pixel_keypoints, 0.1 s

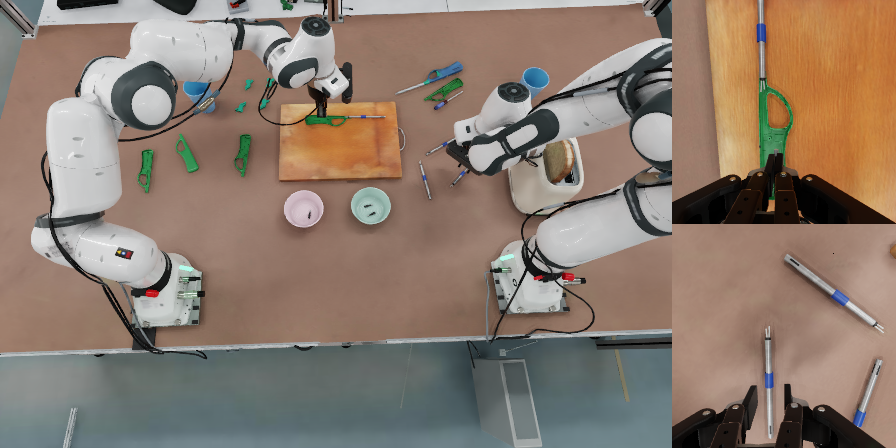R 410 -182 1174, 1 34 94, -75 -63 23, 30. L -43 -360 1217, 2 32 95, 0 95 -32, 5. Camera 1098, -1 -33 -94

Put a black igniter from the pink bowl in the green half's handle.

R642384500636422499621406501 L487303515488342514488336512
